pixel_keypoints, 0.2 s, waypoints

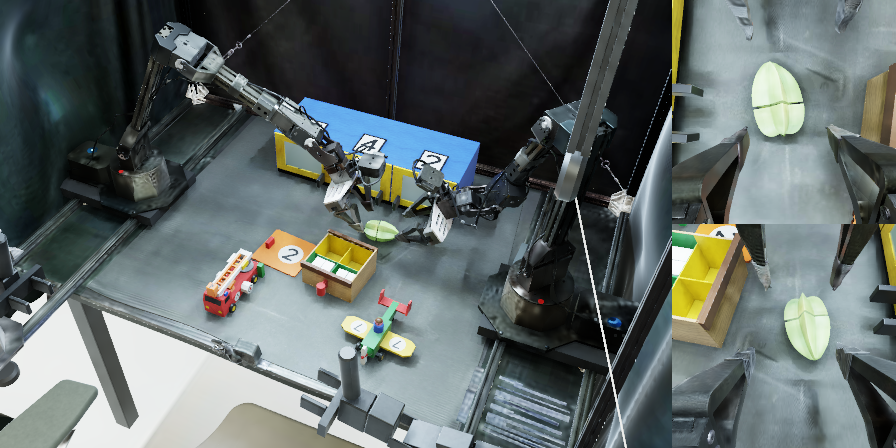R 146 4 1479, -79 23 57, 31 -66 69, 64. L 64 -14 1516, 52 74 43, -33 64 -69, 63. Camera 1076, 0 -73 -68

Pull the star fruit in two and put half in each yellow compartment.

R613483508559521507570481509 L503428500525509498537471501
